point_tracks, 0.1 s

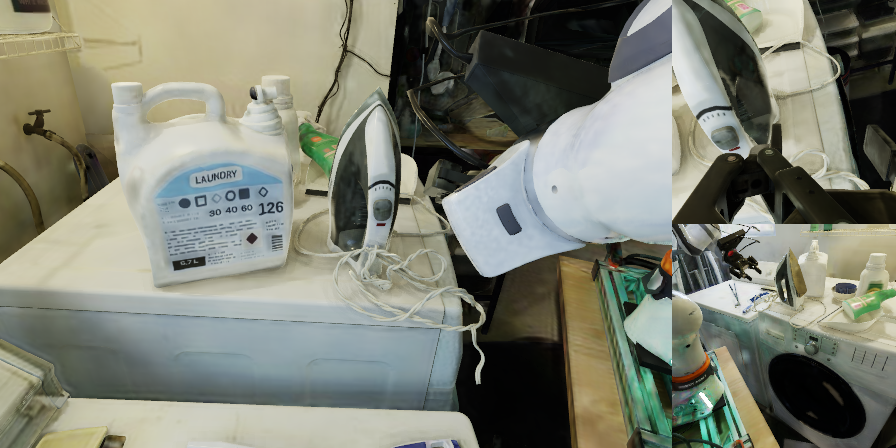R 155 -26 467, -6 2 100, 96 29 5, 64. Camera 358, 4 -88 -48
0: (521.9, 191.0, 0.347)
1: (434.7, 191.3, 0.465)
2: (501.8, 212.2, 0.469)

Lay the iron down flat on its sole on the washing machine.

0: (493.5, 213.2, 0.341)
1: (402.9, 206.3, 0.453)
2: (471.5, 213.3, 0.466)
